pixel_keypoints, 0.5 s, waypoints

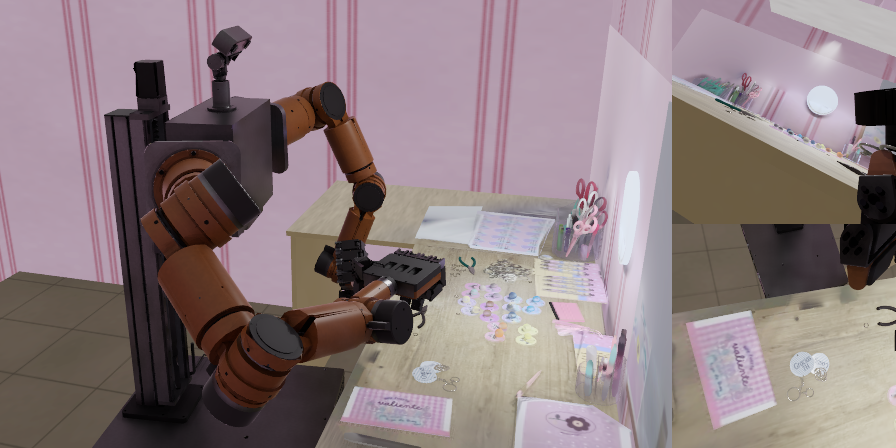R 136 185 1601, -9 82 57, -94 12 -32, 51, tips -96 -73 150, -104 -125 153, -80 -143 151, -37 -90 44, -19 -109 35. L 134 148 1930, 95 12 -30, -11 -74 -66, 0, tips -100 86 135, -85 95 132, -44 81 109, -37 91 42, -18 109 34. Base. Camera 856, 0 -94 -34

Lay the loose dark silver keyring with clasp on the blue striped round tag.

R564546505570598509546610510t500501500i500500500r500500500l500500500 L508535492547545484548553484t500500501i500500500m500500500r500500500l500500501 B500500500
